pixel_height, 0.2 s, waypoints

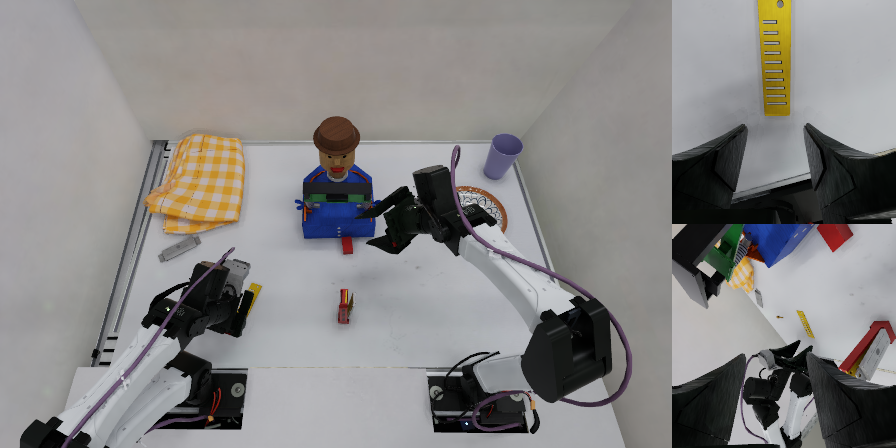R 57 729 443, -60 67 43, 39 72 -58, 61. L -261 888 294, 16 88 45, 94 0 -33, 58. Camera 935, -2 85 53, 100 2 0

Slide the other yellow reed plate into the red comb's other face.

R368228205500500500501 L234315045503501498499
